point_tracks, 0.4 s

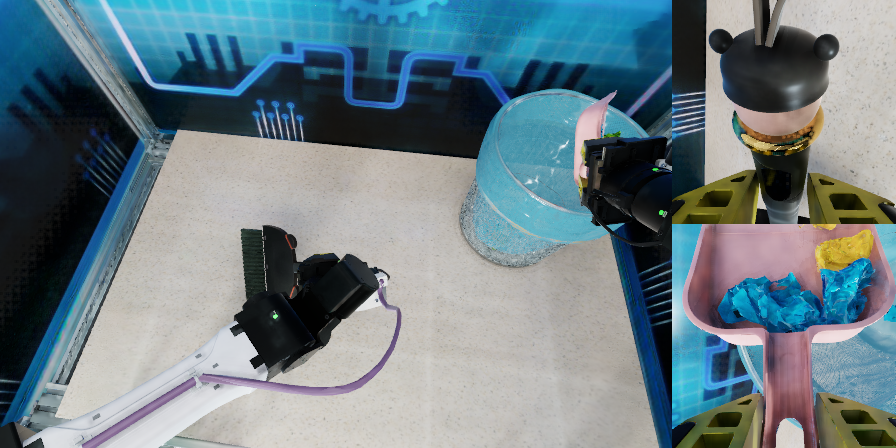R 348 -83 504, 9 -41 91, 17 90 39, 24. L -16 82 626, 10 -26 96, 11 96 25, 23. Camera 763, -1 -45 -89
0: (646.5, 193.6, 0.396)
1: (588.6, 148.7, 0.496)
2: (585.3, 179.7, 0.513)
10: (316.1, 304.4, 0.511)
11: (328.0, 282.9, 0.632)
12: (325.0, 259.8, 0.621)

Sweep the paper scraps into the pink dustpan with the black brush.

0: (647.6, 194.5, 0.396)
1: (592.9, 158.2, 0.500)
2: (582.4, 170.7, 0.509)
10: (316.1, 304.3, 0.511)
11: (327.2, 276.9, 0.629)
12: (325.8, 266.1, 0.624)
